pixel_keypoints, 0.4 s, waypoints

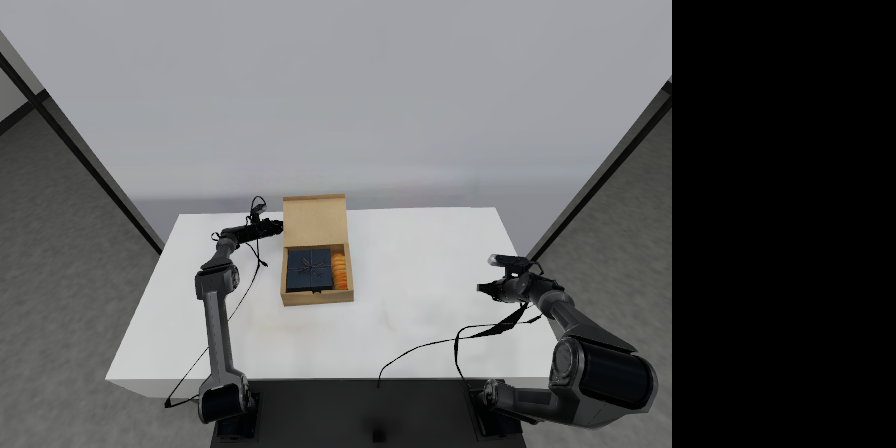R 457 195 859, 10 26 96, -98 -11 14, 7. L -188 0 1147, 76 -21 62, -62 6 78, 8. Camera 966, -3 -64 -76

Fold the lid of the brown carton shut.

R678598500661602501655600499 L419501440449489439450490446
